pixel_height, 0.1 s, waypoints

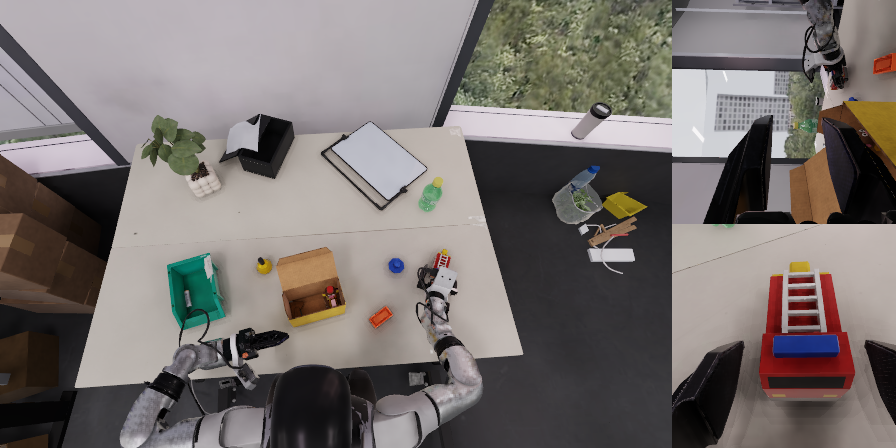R 309 976 308, 33 47 82, 93 2 -38, 74. L -118 799 102, 96 0 26, 1 100 -2, 30. Camera 1002, 0 90 43, 100 0 0

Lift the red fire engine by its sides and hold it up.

R440269026501498497501 L283336204501500500499
